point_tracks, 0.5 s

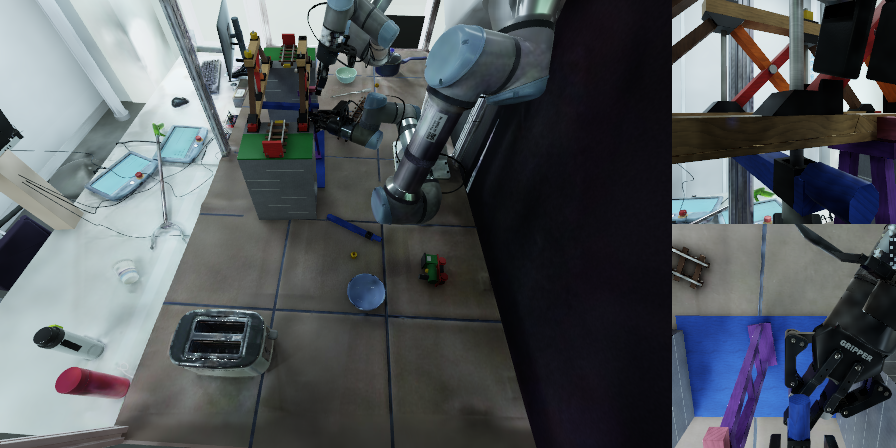R -67 -515 1103, -28 57 78, 3 81 -58, 31. L -117 -449 1186, -88 -41 26, 48 -72 50, 20. Camera 1019, 1 -57 -82
0: (326.3, 58.0, 1.010)
1: (318.5, 86.1, 1.118)
2: (318.4, 93.4, 1.088)
10: (333.1, 124.4, 1.155)
11: (310.2, 112.6, 1.196)
12: (305.0, 117.6, 1.176)

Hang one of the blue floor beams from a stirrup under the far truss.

0: (327.5, 53.0, 0.996)
1: (319.3, 82.0, 1.104)
2: (319.3, 89.2, 1.074)
10: (333.1, 124.5, 1.156)
11: (309.0, 113.8, 1.191)
12: (306.3, 116.4, 1.181)
